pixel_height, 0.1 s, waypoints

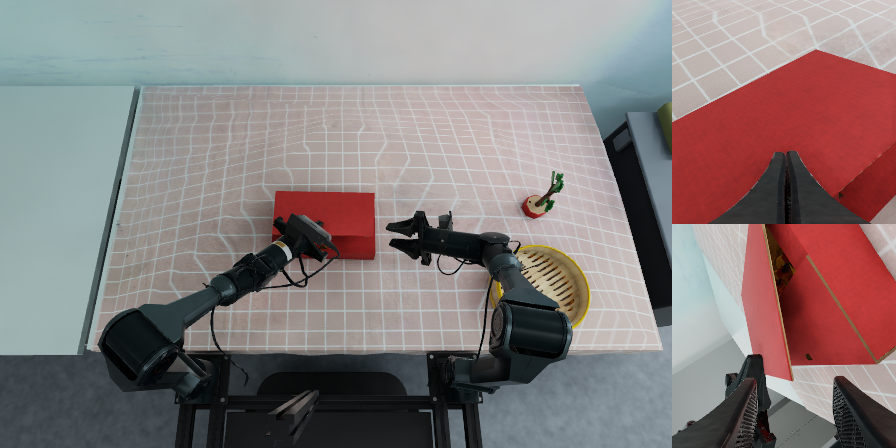R 133 886 302, -85 45 29, 24 81 -54, 40. L -47 893 326, 54 54 65, 77 -1 -63, 0. Camera 1016, 0 94 35, 100 0 0

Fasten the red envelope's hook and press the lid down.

R394235130499502500499 L317233101495502506500
